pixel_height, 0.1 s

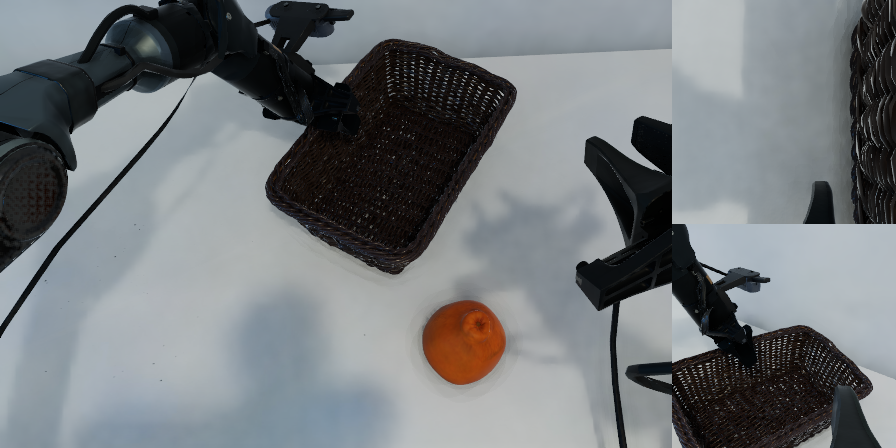R 168 285 216, -37 28 89, 90 -12 42, 26. L -27 530 460, 49 84 22, 80 -33 -50, 61. Camera 611, -3 86 51, 100 4 0

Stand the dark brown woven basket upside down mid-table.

R624150326500500500499 L334121075501500500495
